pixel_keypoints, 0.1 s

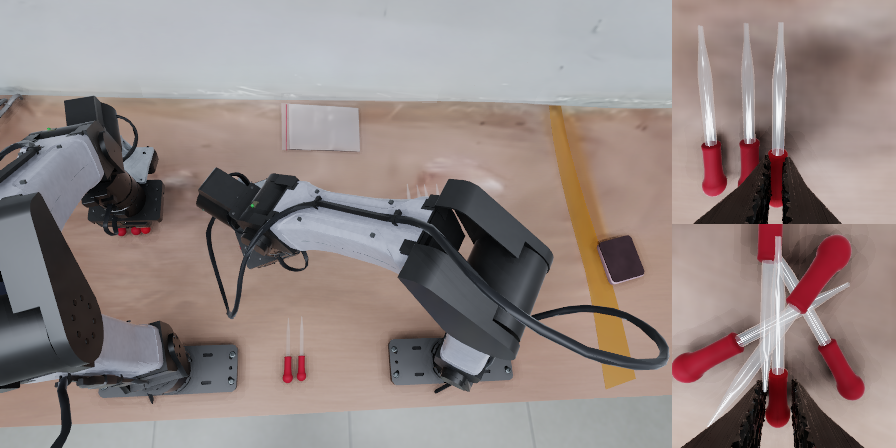R -105 37 721, -13 18 98, 92 -33 18, 19. L -321 -9 712, -10 30 95, 99 -2 11, 9. Camera 717, 9 -32 -94

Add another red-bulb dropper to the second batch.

R438516507432537507444531503 L284454507326493507299493505
